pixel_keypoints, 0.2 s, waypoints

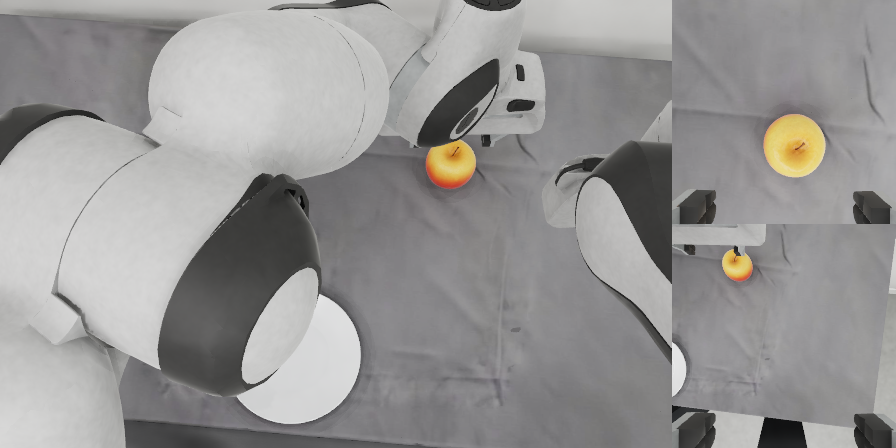R 282 0 689, 0 40 92, 100 -3 1, 78. L 147 -109 942, 2 40 92, 100 -1 -2, 78. Camera 951, 0 -40 -92

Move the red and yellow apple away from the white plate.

L634296531656373529583374526
